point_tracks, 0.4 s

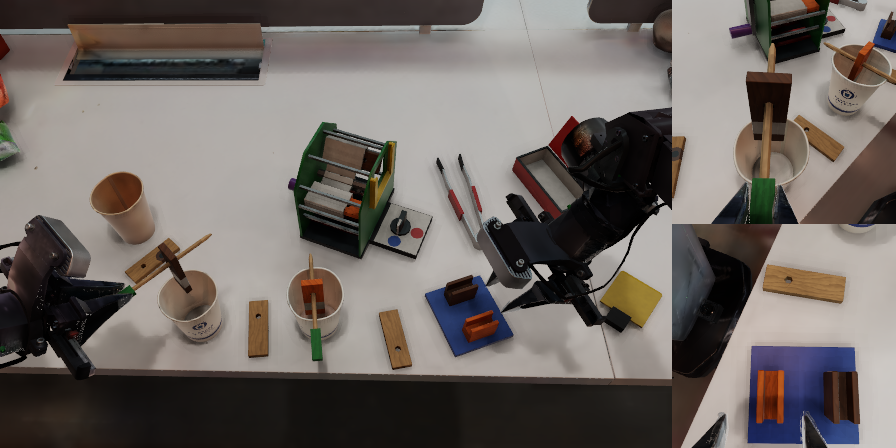R 200 83 672, -51 63 59, -32 -77 55, 34. L -237 77 612, 63 -16 76, 68 58 -45, 11. Camera 711, -4 -57 -82
0: (582.6, 231.0, 0.602)
1: (516.0, 313.4, 0.658)
2: (493.8, 274.8, 0.687)
10: (-5.6, 328.7, 0.521)
11: (123.1, 304.9, 0.605)
12: (108.6, 286.6, 0.619)

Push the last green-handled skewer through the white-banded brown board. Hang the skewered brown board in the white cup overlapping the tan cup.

0: (574.7, 238.5, 0.612)
1: (509.7, 319.7, 0.667)
2: (487.9, 280.9, 0.697)
10: (1.1, 334.9, 0.532)
11: (124.0, 307.5, 0.618)
12: (114.7, 295.9, 0.627)
